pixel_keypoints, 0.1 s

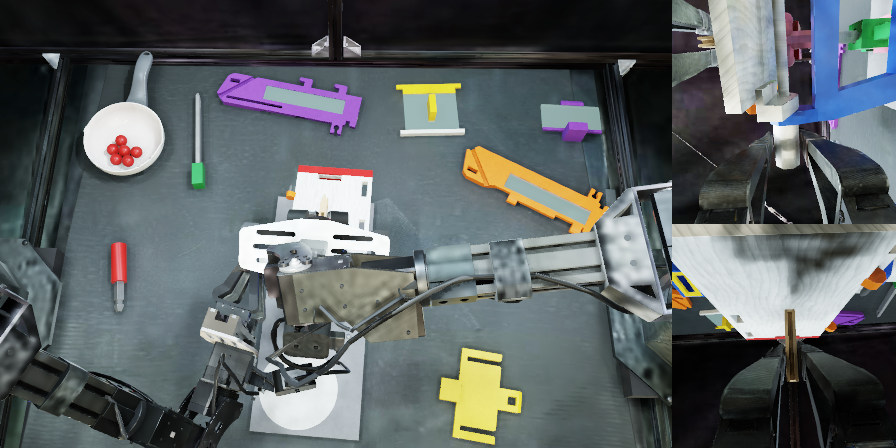R -15 -5 734, 6 -25 97, -100 -8 4, 8. L -99 44 770, 31 -89 32, 0 34 94, 18. Camera 868, -1 -35 -94

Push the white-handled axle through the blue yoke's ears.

R477538501495494501478493501 L384696499424565509418546487
